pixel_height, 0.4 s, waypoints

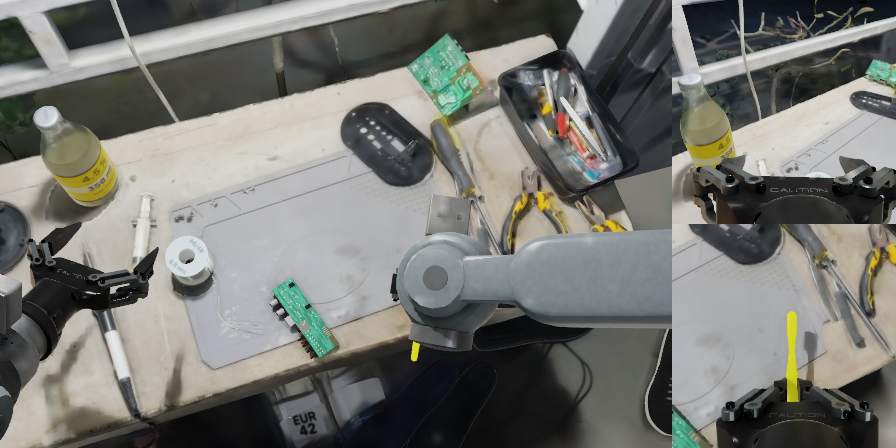R 117 913 276, 6 96 26, 98 -1 -19, 12. L -260 801 312, 26 58 77, 95 -1 -32, 101. Camera 965, 0 93 38, 100 0 0

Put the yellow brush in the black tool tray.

R484213104499474501488
